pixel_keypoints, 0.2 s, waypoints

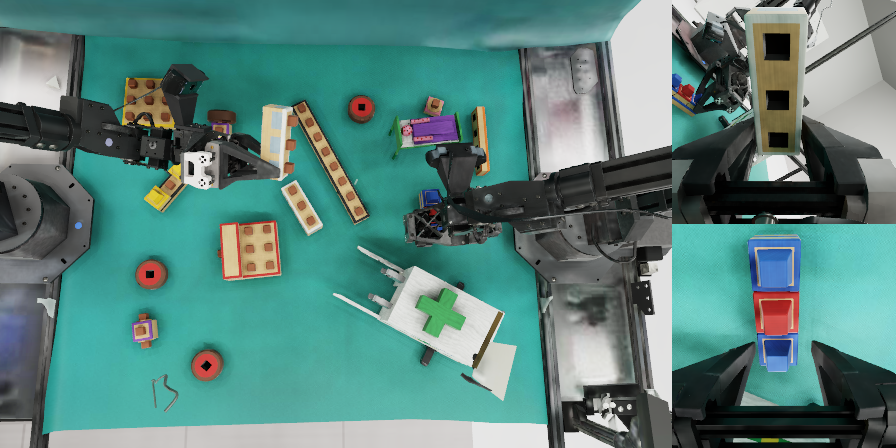R 183 16 812, -4 17 98, 100 -6 5, 47. L -87 -78 627, 98 17 -11, -16 33 -93, 31. Camera 826, 5 -18 -98

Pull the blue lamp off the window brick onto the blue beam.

R621491467580513471620510472 L379386545454403557458401511
